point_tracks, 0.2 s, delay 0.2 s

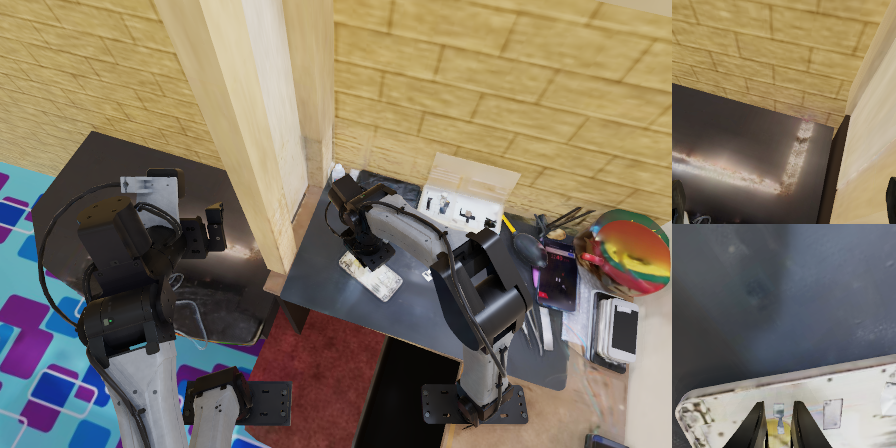R 66 76 901, 2 43 90, 63 70 -35, 14. L -234 -23 637, 1 -53 85, 100 0 -2, 98. Camera 868, -1 -42 -91
0: (368.5, 236.5, 0.793)
1: (360.8, 252.6, 0.907)
2: (370.9, 263.7, 0.895)
10: (157.3, 254.4, 0.535)
11: (224.3, 209.1, 0.636)
12: (149.7, 209.5, 0.639)

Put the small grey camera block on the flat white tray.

0: (371.1, 233.2, 0.766)
1: (360.4, 246.9, 0.882)
2: (370.0, 257.9, 0.873)
10: (157.3, 254.5, 0.535)
11: (224.3, 209.1, 0.636)
12: (149.7, 209.5, 0.638)
